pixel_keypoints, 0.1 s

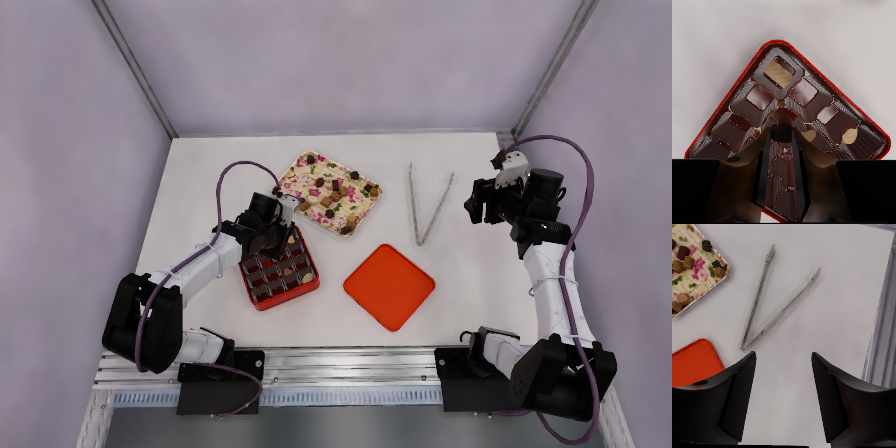R 340 -55 887, -22 -46 86, 96 -24 12, 61. L -149 61 989, 25 0 97, 89 39 -24, 24. Camera 966, -2 -50 -87

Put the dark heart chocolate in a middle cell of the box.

R675500500629470501658459499 L425540512450542512439535510
